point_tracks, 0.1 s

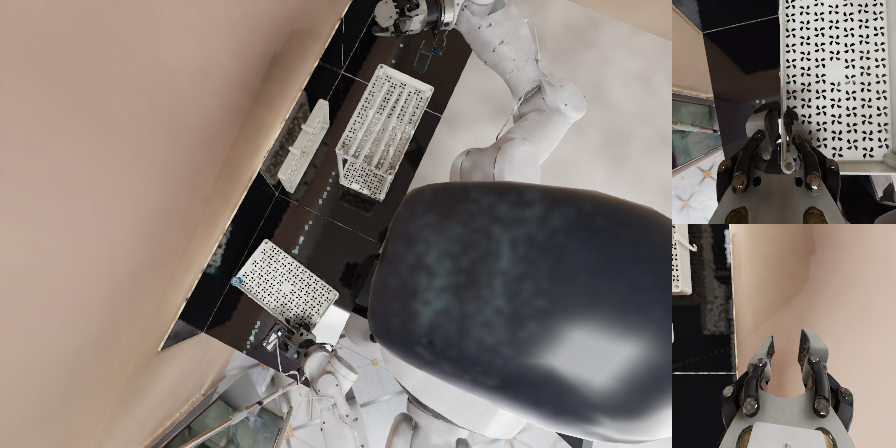R 98 -477 749, -97 23 -4, 0 -17 -99, 34. L -144 298 928, -57 -29 77, 59 -79 14, 4. Camera 1062, 0 -16 -99
0: (425.4, 13.8, 0.754)
1: (375.5, 32.6, 0.775)
2: (378.5, 14.5, 0.722)
10: (307.5, 349.6, 0.836)
11: (289.7, 321.7, 0.929)
12: (284.6, 328.6, 0.926)

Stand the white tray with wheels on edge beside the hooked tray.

0: (425.3, 13.7, 0.754)
1: (375.4, 32.6, 0.776)
2: (378.5, 14.3, 0.722)
10: (308.9, 349.9, 0.834)
11: (289.8, 321.8, 0.925)
12: (285.5, 327.4, 0.922)
